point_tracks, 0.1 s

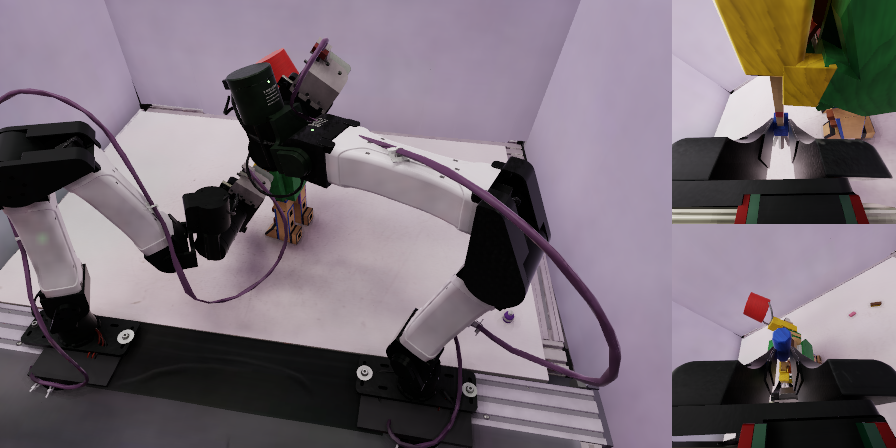R -69 -187 729, 19 -60 78, 82 53 21, 22. L -197 -62 914, 21 -65 73, 83 51 23, 22. Camera 727, 0 -70 -71
0: (273.5, 145.3, 0.636)
1: (284.4, 105.0, 0.725)
2: (305.4, 119.6, 0.734)
10: (219.2, 232.9, 0.826)
11: (250.7, 200.0, 0.919)
12: (233.3, 189.4, 0.909)

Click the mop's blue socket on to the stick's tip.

0: (269.8, 159.1, 0.653)
1: (279.9, 123.6, 0.747)
2: (295.9, 132.8, 0.753)
10: (222.9, 224.9, 0.811)
11: (254.9, 187.3, 0.893)
12: (242.4, 180.7, 0.889)
